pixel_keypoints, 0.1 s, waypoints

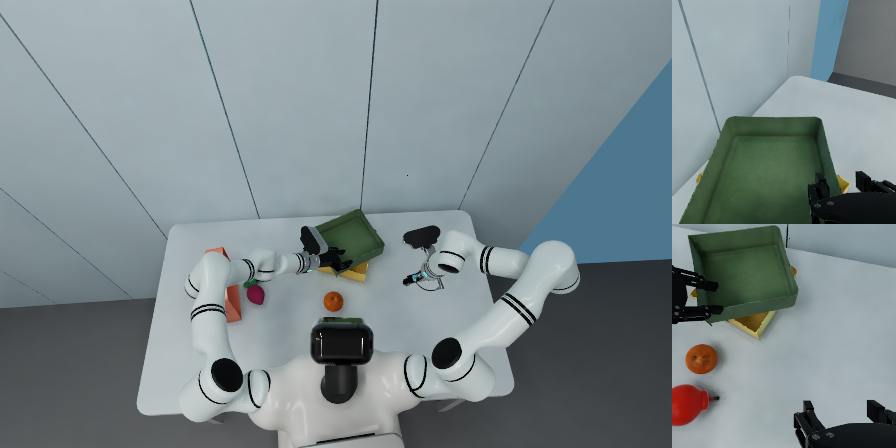R 246 167 1208, -5 31 95, 97 -22 13, 62. L 29 111 1344, 69 0 73, 51 71 -48, 40. Camera 1371, -1 -52 -85

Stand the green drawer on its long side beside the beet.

R593571500 L485554504514560504508543501
